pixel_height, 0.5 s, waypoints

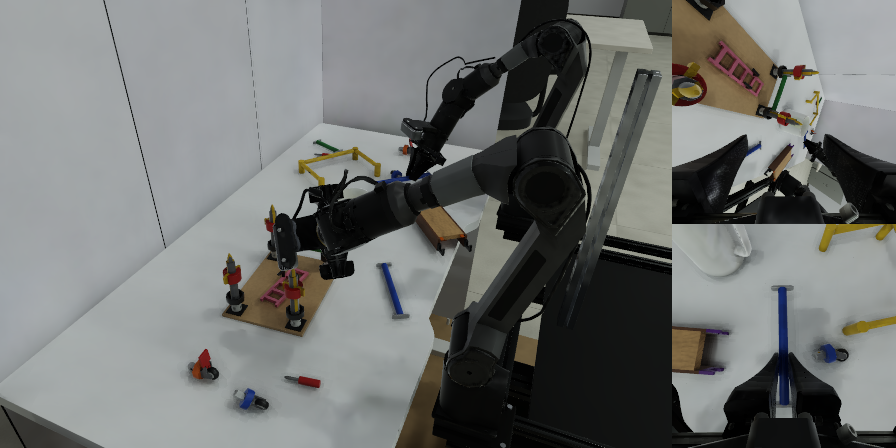R 192 590 1136, -45 88 -17, -31 2 95, 11. L -13 492 727, -10 59 80, -15 -81 57, 98. Camera 643, 0 55 84, 100 0 0

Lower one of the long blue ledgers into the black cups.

R413170060501500501489 L328233151500500500501
